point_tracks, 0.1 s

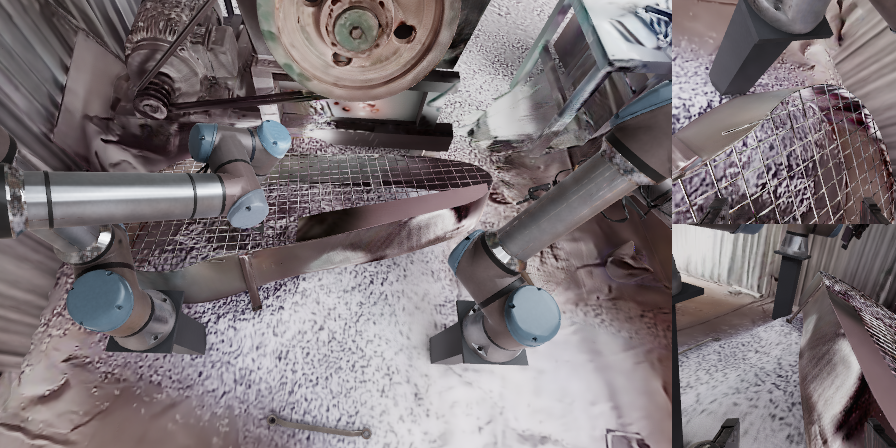R 562 -17 1065, -87 36 33, -28 -92 25, 88. L -304 -41 947, -57 46 68, -78 -57 -26, 88. Camera 1447, 2 -44 -90
0: (565.6, 203.2, 1.025)
1: (529.9, 234.9, 1.051)
2: (515.0, 202.0, 1.078)
10: (239.9, 184.8, 0.865)
11: (205.2, 196.7, 0.933)
12: (239.7, 220.2, 0.961)

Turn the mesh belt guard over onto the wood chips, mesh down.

0: (551.5, 226.8, 1.103)
1: (518.0, 251.2, 1.097)
2: (505.5, 220.8, 1.145)
10: (260.0, 219.4, 0.903)
11: (218.4, 220.6, 0.951)
12: (246.3, 247.7, 0.991)
